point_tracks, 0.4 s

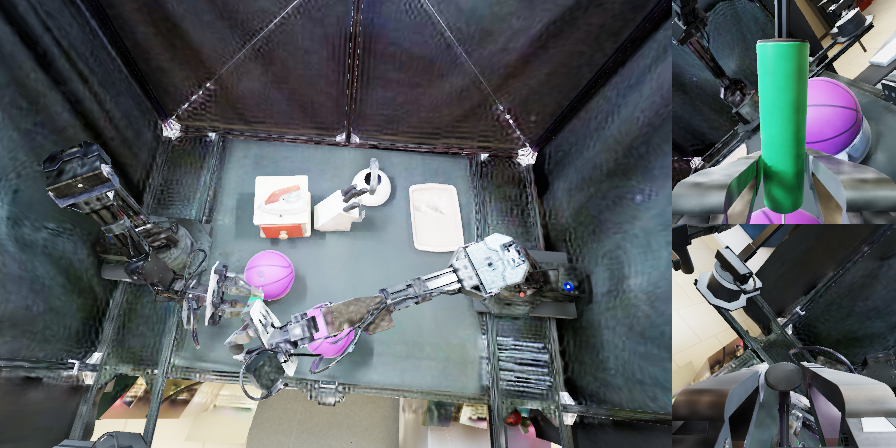R -191 235 701, -89 34 30, -43 -86 -27, 25. L -184 181 865, 98 22 4, -22 93 31, 24. Camera 1042, 2 -39 -92
0: (288.9, 332.0, 0.665)
1: (240.8, 357.2, 0.707)
2: (229.0, 339.1, 0.695)
10: (206.2, 290.5, 0.860)
11: (255.6, 309.5, 0.871)
12: (258.5, 293.2, 0.858)

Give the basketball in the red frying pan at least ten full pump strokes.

0: (288.5, 316.5, 0.710)
1: (241.3, 334.6, 0.754)
2: (236.3, 326.9, 0.748)
10: (206.0, 290.6, 0.859)
11: (256.1, 305.5, 0.865)
12: (257.4, 298.1, 0.859)
